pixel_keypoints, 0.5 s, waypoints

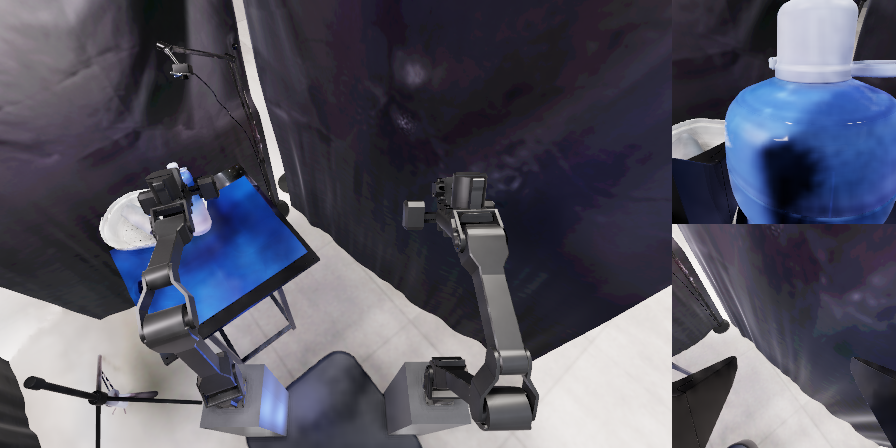R 236 -39 815, -1 -29 96, 100 -1 1, 85. L -419 -108 959, -29 -50 81, 95 -27 17, 59. Camera 951, -1 -55 -84

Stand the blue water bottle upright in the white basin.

R619496500 L335459550346417530320428530
